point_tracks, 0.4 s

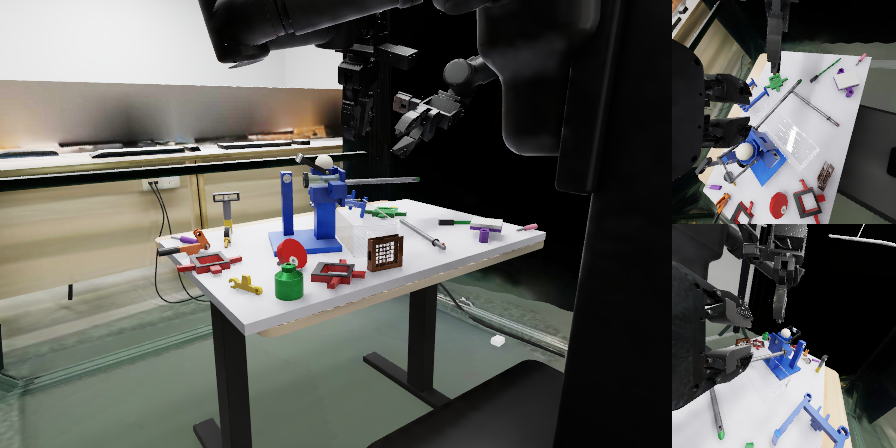R 152 -205 1085, -64 49 -59, -7 73 68, 35. L 51 -212 1003, 2 81 59, -58 48 -65, 23. Camera 313, 0 -96 -26
0: (422.2, 124.6, 1.156)
1: (398.9, 131.8, 1.066)
2: (395.3, 151.1, 1.104)
10: (358.8, 79.5, 0.933)
11: (352.8, 135.3, 0.989)
12: (363.2, 128.8, 1.017)

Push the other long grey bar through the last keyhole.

0: (422.3, 124.7, 1.156)
1: (399.0, 131.8, 1.066)
2: (395.3, 151.2, 1.104)
10: (380.1, 101.8, 0.948)
11: (370.9, 155.6, 1.001)
12: (383.9, 150.2, 1.026)
